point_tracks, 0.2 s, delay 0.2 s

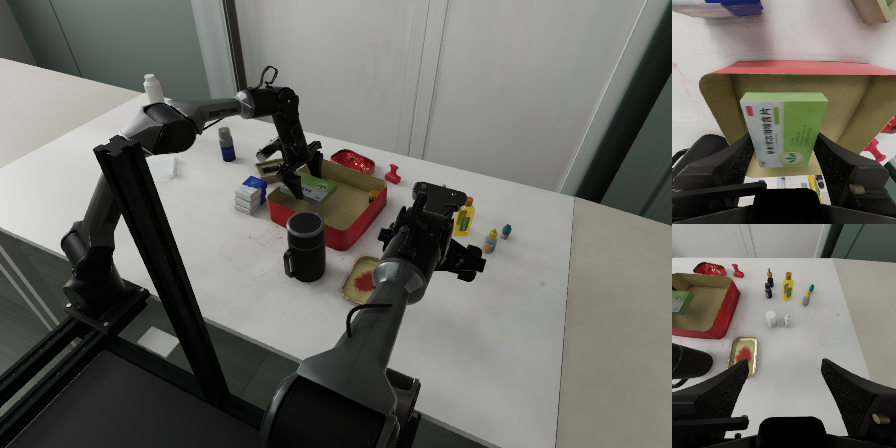R 165 51 704, 28 18 94, 90 29 -32, 97. L -71 -97 1031, 24 79 57, 51 -60 62, 73. Camera 703, 0 -74 -67
0: (428.2, 244.8, 0.591)
1: (400.3, 243.8, 0.723)
2: (467.4, 265.2, 0.685)
10: (293.2, 141.6, 0.962)
11: (317.5, 175.3, 1.059)
12: (296.6, 195.5, 1.002)

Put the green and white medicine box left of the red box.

0: (428.2, 244.7, 0.591)
1: (400.5, 243.8, 0.723)
2: (467.5, 265.2, 0.685)
10: (253.8, 127.3, 0.952)
11: (277.7, 161.8, 1.055)
12: (264.4, 181.4, 0.992)
